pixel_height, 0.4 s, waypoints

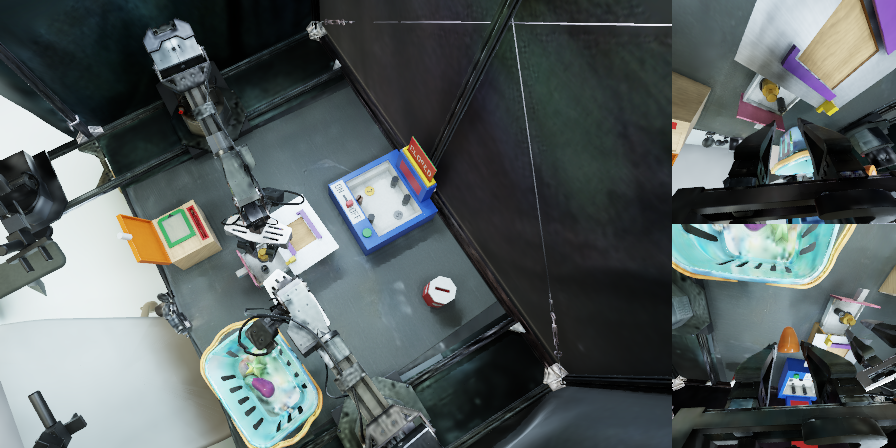R -68 993 124, -1 100 1, -69 -1 72, 33. L -172 1077 255, 5 95 -29, 96 -13 -26, 32. Camera 1193, 0 95 30, 100 0 0

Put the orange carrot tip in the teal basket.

R289331196499499500493 L263261109509496510501
